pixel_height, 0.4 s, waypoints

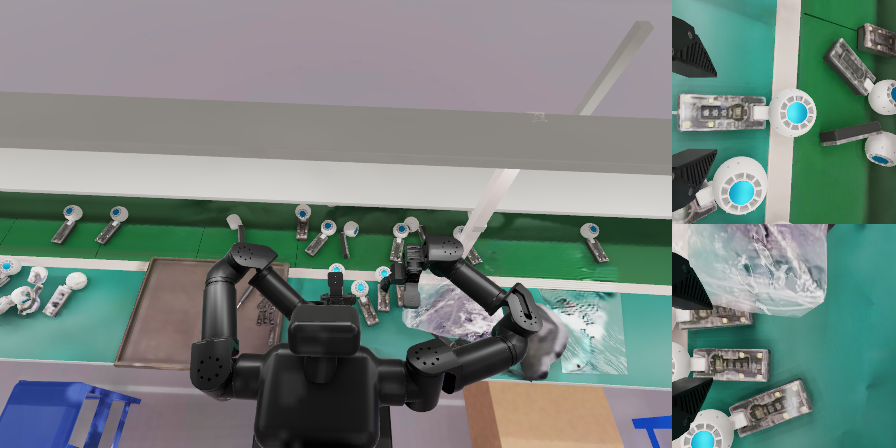R 237 1215 538, 0 100 9, -100 0 4, 61. L 33 1258 525, -1 85 53, 100 0 3, 65. Camera 1342, 2 83 55, 100 -2 0

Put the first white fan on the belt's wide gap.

R396289127500500500501 L338296073500500500501
